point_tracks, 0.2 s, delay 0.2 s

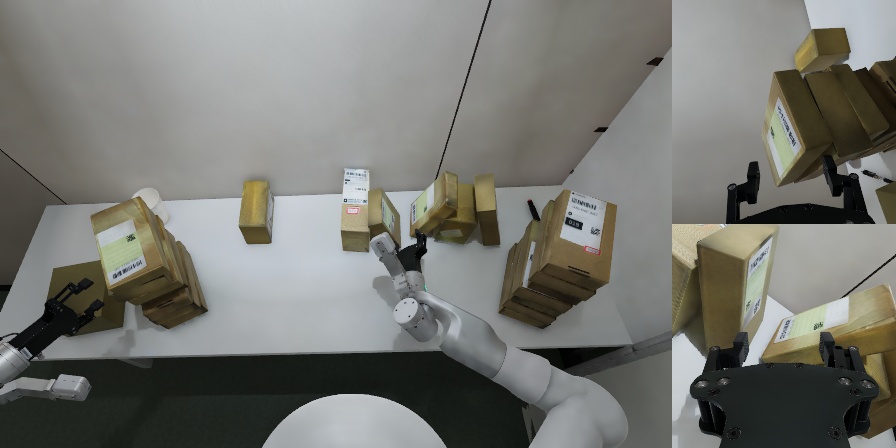R 184 44 982, 7 -61 79, 76 -48 -44, 60. L -480 142 738, 44 -57 69, -11 73 67, 60. Camera 1030, -4 -50 -87
0: (411.0, 274.3, 0.888)
1: (394.2, 248.1, 1.000)
2: (420.4, 233.8, 0.965)
10: (26.8, 345.9, 0.655)
11: (95.5, 309.0, 0.765)
12: (81.9, 283.9, 0.711)

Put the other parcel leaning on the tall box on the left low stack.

0: (391.6, 277.2, 0.931)
1: (380.2, 251.1, 1.043)
2: (407.1, 242.1, 1.011)
10: (26.9, 345.8, 0.655)
11: (95.5, 309.0, 0.765)
12: (81.9, 283.8, 0.711)
